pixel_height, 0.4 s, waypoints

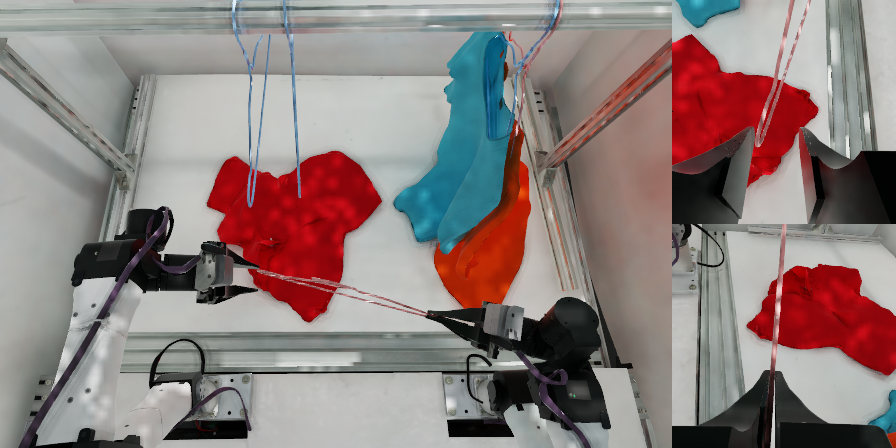R 181 683 83, -97 10 24, 22 -15 96, 4. L -143 680 149, 92 38 7, 5 7 -100, 37. Camera 900, 1 94 35, 100 -1 0

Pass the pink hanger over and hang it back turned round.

R435317216504497501496 L250277229501502499499
